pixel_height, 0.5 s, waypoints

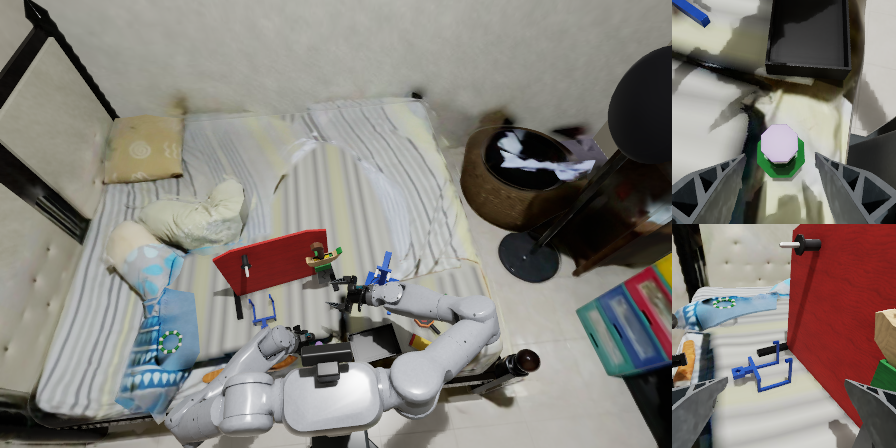R -49 1229 491, -92 33 21, 21 -3 98, 75. L -120 1375 331, 47 86 17, 34 0 -94, 45. Camera 1524, -2 84 55, 100 2 0

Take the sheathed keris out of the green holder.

R331269351501520510501 L313346149500500500501
